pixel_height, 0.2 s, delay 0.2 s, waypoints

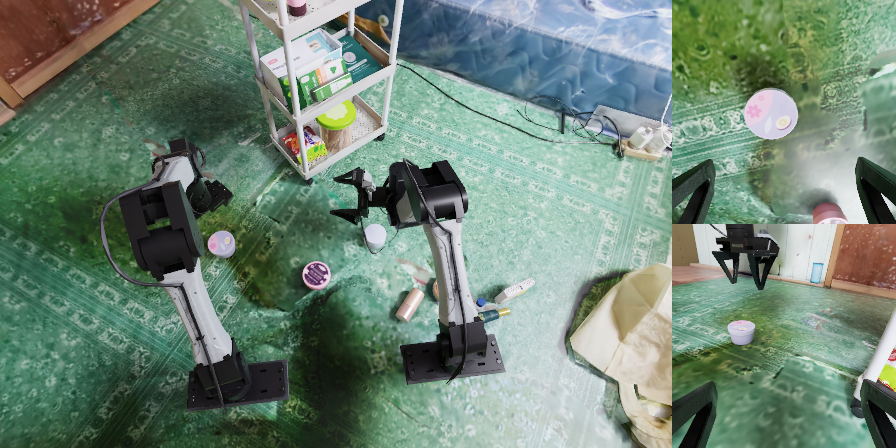R -19 902 571, -99 8 10, 9 -10 99, 98. L -356 892 508, -5 100 7, 68 -2 74, 97. Camera 1070, -2 88 47, 100 2 0

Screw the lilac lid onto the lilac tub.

R337195169500500500500 L211216173500501500501
